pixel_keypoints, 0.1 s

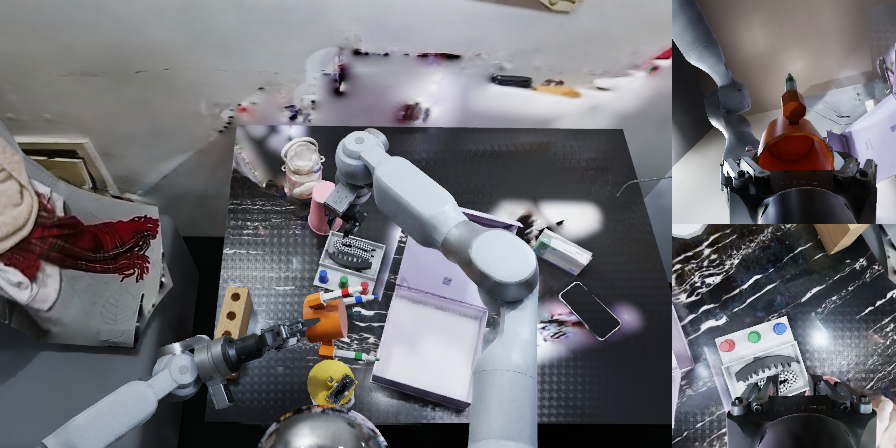R 5 19 1352, -16 48 86, -82 -55 16, 33. L -27 185 1104, 94 -35 -5, 14 22 97, 84. Camera 1344, 1 -49 -87

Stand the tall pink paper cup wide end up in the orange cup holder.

R519452495515502497495478494 L438672494499647484498645519
